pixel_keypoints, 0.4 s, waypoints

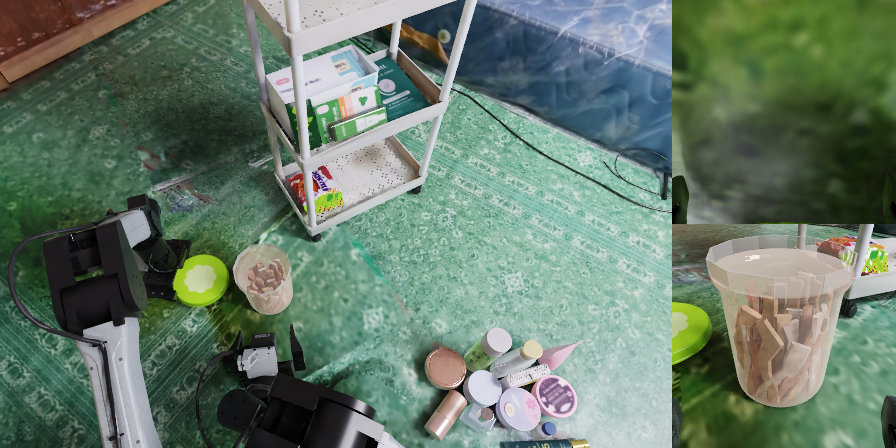R -138 217 809, -11 -72 69, 99 -12 4, 98. L -372 130 965, 1 53 85, 9 -84 53, 94. Camera 907, 0 -53 -85

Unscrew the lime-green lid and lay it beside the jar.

R429756498398671497460658499 L323551501349556499334619501
